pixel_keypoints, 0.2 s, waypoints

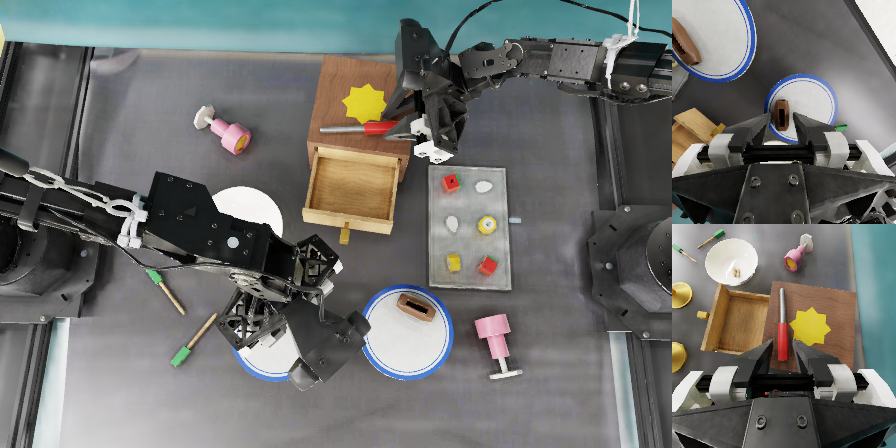R 78 -142 737, -65 23 73, 0 -95 30, 28. L -53 116 670, 12 42 90, -73 65 -20, 35. Camera 787, -1 -29 -96

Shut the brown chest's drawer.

R622298501555377499553328501 L438589498442657498477610499
